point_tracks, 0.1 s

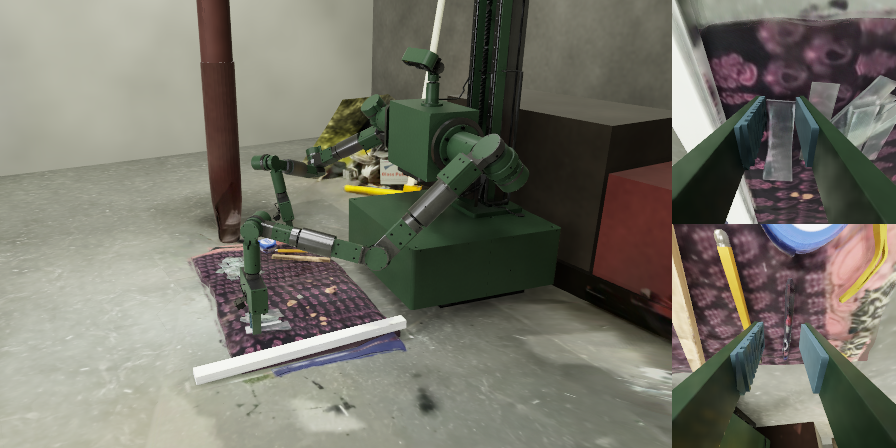R -169 33 2243, 20 91 38, -19 -34 92, 32. L -221 282 1626, 0 93 36, -33 -34 88, 26. Camera 861, 0 -94 -34
0: (284.1, 203.7, 2.198)
1: (292.2, 235.3, 2.219)
2: (290.5, 230.4, 2.267)
10: (253.5, 287.5, 1.583)
11: (253.8, 322.6, 1.646)
12: (257.4, 330.7, 1.605)

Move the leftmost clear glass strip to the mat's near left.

10: (258.3, 283.6, 1.592)
11: (257.8, 320.0, 1.648)
12: (260.4, 325.7, 1.620)
